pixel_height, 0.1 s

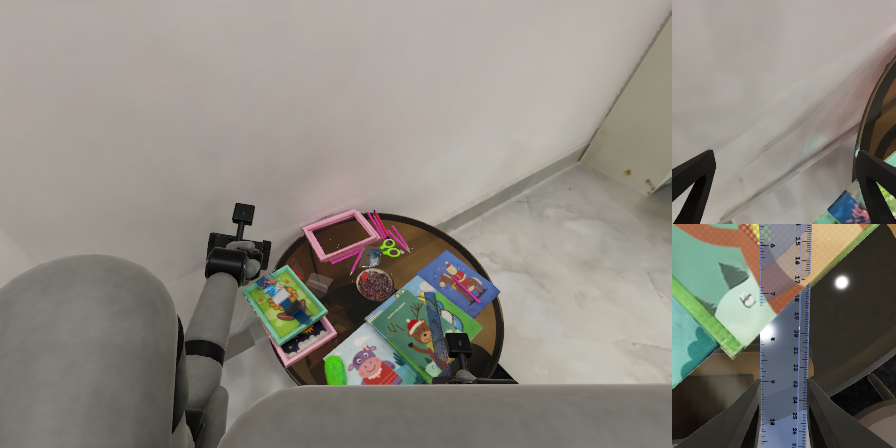R 228 720 218, 1 94 34, 100 0 -3, 27. L -230 626 523, -16 66 73, 97 23 0, 89. Base. Camera 749, 0 72 69, 100 0 0

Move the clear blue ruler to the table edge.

R450396030498500500488 L243248123500500500500 B500500500
